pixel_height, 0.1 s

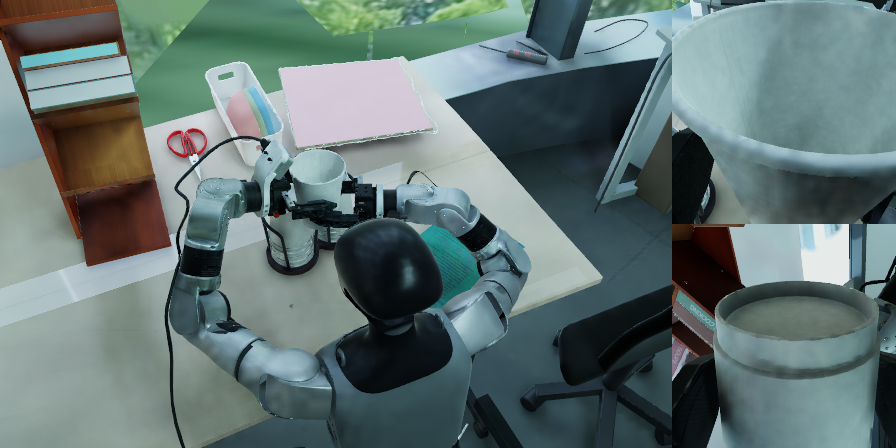R -26 837 732, -100 2 0, 0 -14 -99, 69. L -19 808 736, 91 23 35, 39 -14 -91, 83. Camera 1117, 1 77 63, 100 -1 0

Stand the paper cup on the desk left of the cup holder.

R317202280500500500494 L321189309500500500494
